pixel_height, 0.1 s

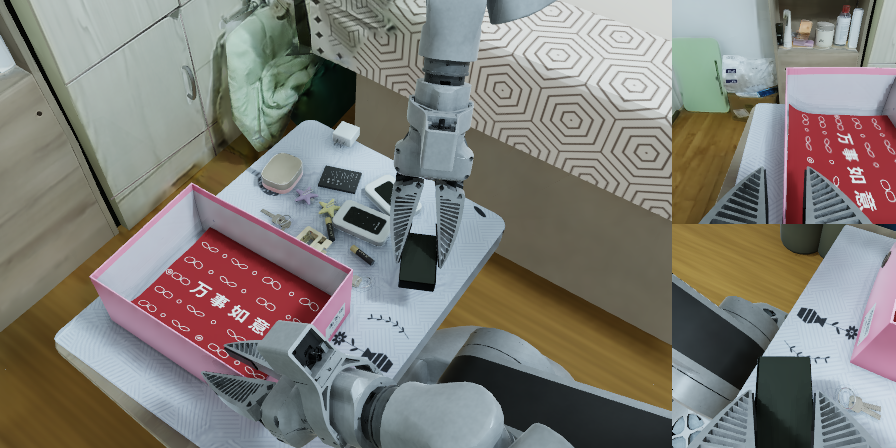R 121 711 521, -8 87 -49, -99 -1 14, 50. L -129 686 337, -72 52 46, 54 0 84, 33. Camera 787, 0 78 63, 100 0 0

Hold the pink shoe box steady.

R420251079500500500459 L225366100500500500502
